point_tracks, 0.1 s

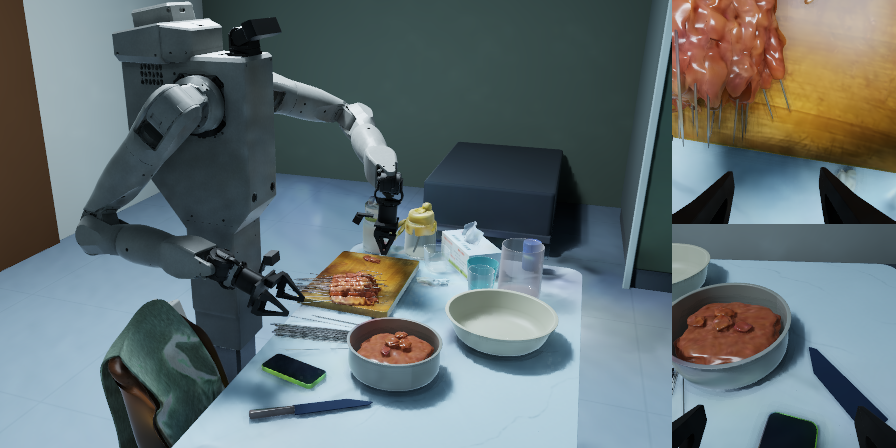R -105 194 1587, 88 43 -20, -36 30 -88, 89. L 150 76 2031, -6 95 31, 20 -30 93, 53. Camera 915, 0 -94 -34
0: (249.8, 282.0, 1.611)
1: (301.4, 295.6, 1.635)
2: (282.6, 314.3, 1.539)
10: (387.8, 211.5, 1.993)
11: (386.2, 244.8, 2.065)
12: (383.1, 252.7, 1.997)

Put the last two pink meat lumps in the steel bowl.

0: (249.7, 282.9, 1.613)
1: (301.2, 296.4, 1.636)
2: (282.5, 315.2, 1.540)
10: (382.5, 206.9, 2.079)
11: (383.6, 238.8, 2.151)
12: (376.6, 246.1, 2.086)
